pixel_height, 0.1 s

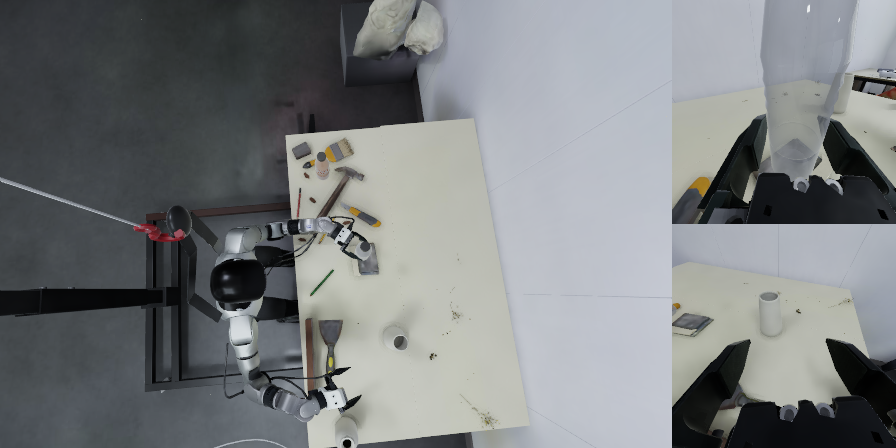R 65 1162 -286, 86 39 32, 36 -4 -93, 81. L 113 1230 129, 84 -1 -55, -55 1 -84, 53. Camera 1360, 1 98 19, 100 -1 0

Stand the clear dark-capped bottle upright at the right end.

R353373203499489502501 L362262131499512500460
